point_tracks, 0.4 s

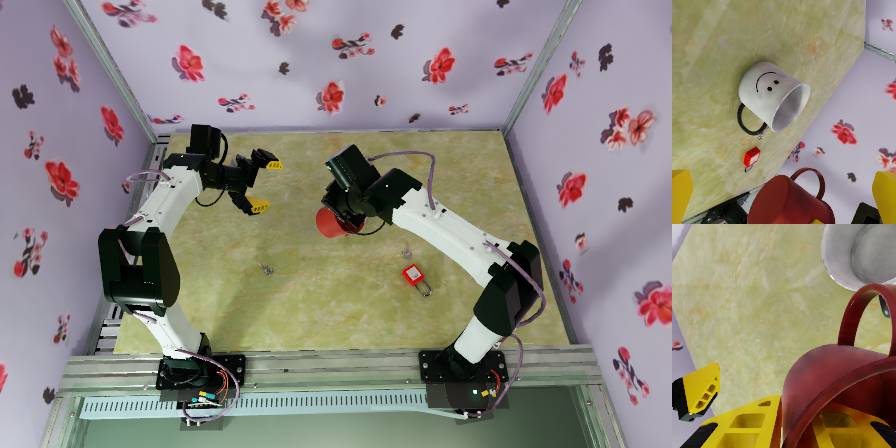R -7 -46 871, -39 2 92, 73 62 29, 10. L -157 -95 934, 76 7 64, 38 -86 -35, 93. Camera 947, 0 -51 -86
0: (356.1, 199.8, 0.760)
1: (328.2, 199.6, 0.866)
2: (337.9, 208.0, 0.875)
10: (224.5, 177.7, 0.857)
11: (279.0, 163.8, 0.914)
12: (264.2, 205.4, 0.954)

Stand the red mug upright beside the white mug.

0: (345.2, 226.3, 0.827)
1: (344.3, 233.4, 0.946)
2: (352.1, 235.5, 0.944)
10: (220.7, 178.5, 0.845)
11: (275.9, 163.5, 0.902)
12: (261.7, 206.1, 0.942)
